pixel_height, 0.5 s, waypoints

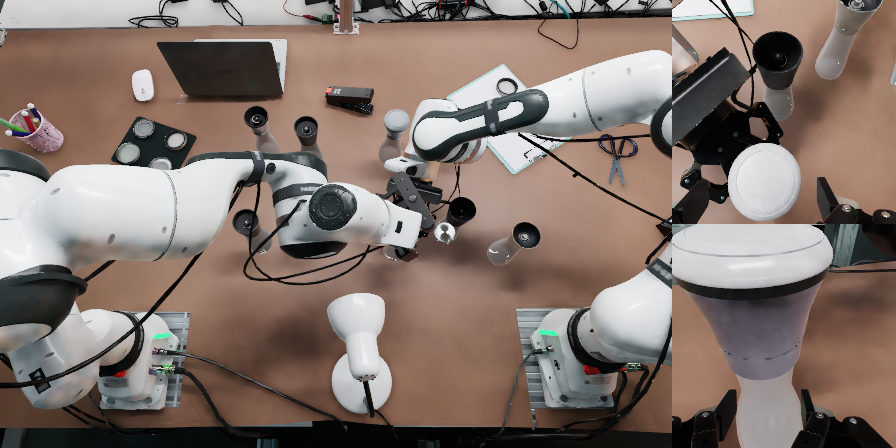R 135 977 273, -23 54 -81, -96 0 28, 58. L 127 848 269, 42 89 19, 43 -2 -90, 89. Camera 1044, -2 95 32, 100 2 0

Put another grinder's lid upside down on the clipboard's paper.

R398244067500500500452 L407229188501501500501
